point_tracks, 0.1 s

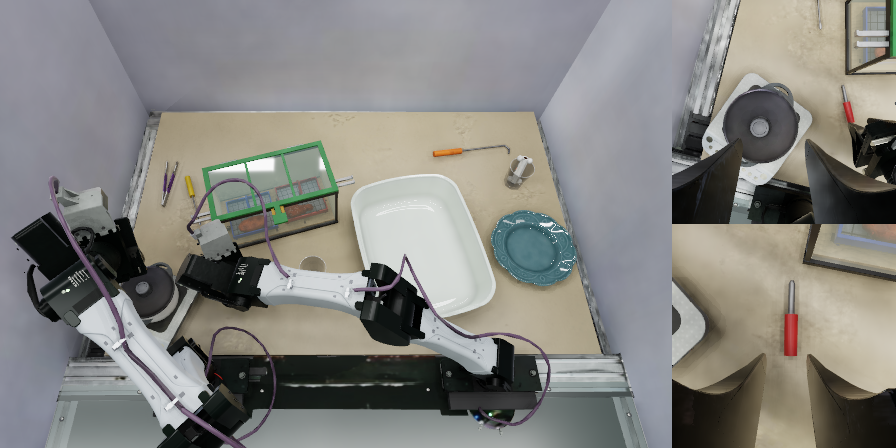R -238 115 966, -35 -21 91, 88 -41 24, 33. L -384 64 790, -18 -27 94, 96 -26 11, 50. Camera 976, 0 -47 -88
0: (237.0, 295.0, 0.856)
1: (218.3, 280.9, 0.959)
2: (240.5, 270.4, 0.972)
10: (104.3, 285.7, 0.676)
11: (144.8, 253.8, 0.794)
12: (106.0, 264.0, 0.786)

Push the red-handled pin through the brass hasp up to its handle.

0: (239.3, 296.9, 0.865)
1: (221.4, 282.7, 0.969)
2: (243.7, 272.2, 0.981)
10: (103.6, 287.3, 0.674)
11: (142.9, 255.7, 0.792)
12: (103.4, 265.4, 0.782)
